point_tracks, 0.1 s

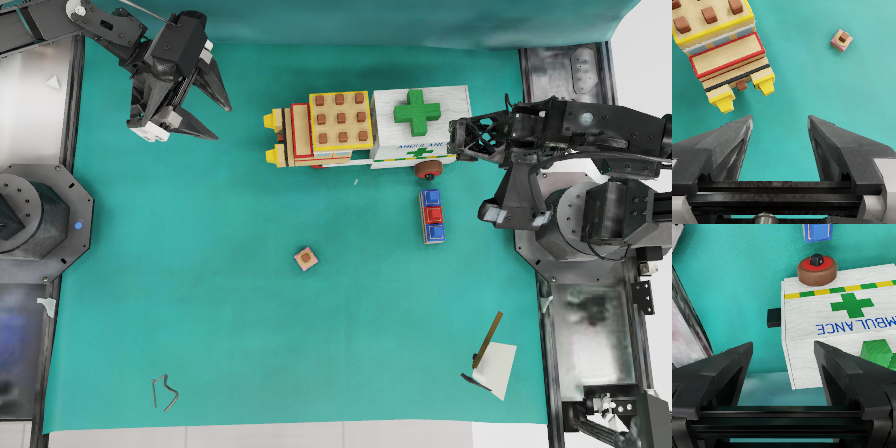R 225 -119 696, -7 -6 100, -100 -6 -7, 51. L -172 -151 652, 56 41 72, -33 91 -26, 45. Camera 826, 5 -18 -98
0: (519.9, 135.4, 0.576)
1: (505.7, 147.8, 0.698)
2: (460.5, 144.6, 0.693)
10: (143.4, 63.2, 0.565)
11: (206.8, 138.1, 0.643)
12: (224.7, 99.6, 0.660)

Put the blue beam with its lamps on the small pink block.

0: (499.3, 171.6, 0.590)
1: (490.0, 170.9, 0.711)
2: (445.1, 169.6, 0.707)
10: (127.1, 61.4, 0.559)
11: (192.9, 137.8, 0.636)
12: (211.4, 98.8, 0.654)
